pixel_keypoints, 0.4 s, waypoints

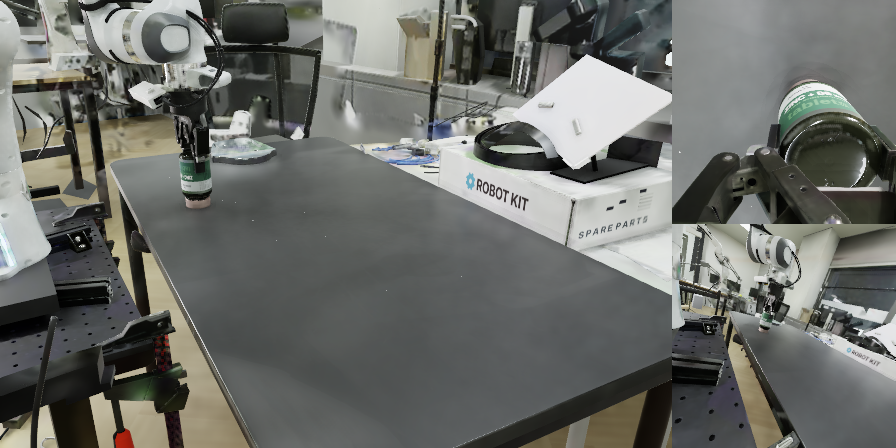R -304 -125 1220, -1 93 38, -55 -32 77, 63. Camera 435, 0 -93 -38

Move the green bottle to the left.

R356330498363418511357410486
